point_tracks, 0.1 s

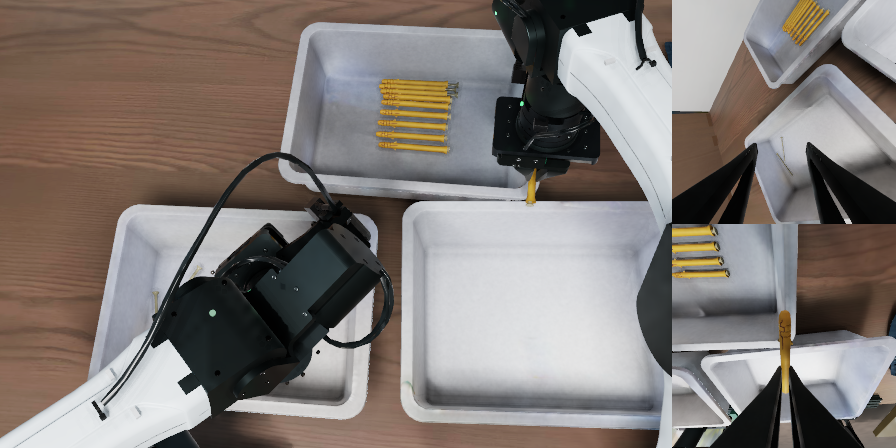R 218 -58 789, 10 44 89, 98 10 -16, 7. L -58 34 726, -6 -33 94, 66 69 29, 49. Camera 873, -10 -38 -92
0: (552.5, 107.5, 0.682)
1: (521.4, 170.0, 0.791)
2: (546.3, 172.2, 0.787)
10: (276.6, 309.5, 0.613)
11: (301.5, 279.9, 0.736)
12: (254.6, 233.5, 0.716)

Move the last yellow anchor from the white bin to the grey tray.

0: (553.1, 102.2, 0.667)
1: (525.6, 168.0, 0.775)
2: (543.7, 160.4, 0.776)
10: (233.9, 316.5, 0.616)
11: (280.7, 301.1, 0.737)
12: (230.6, 255.6, 0.730)
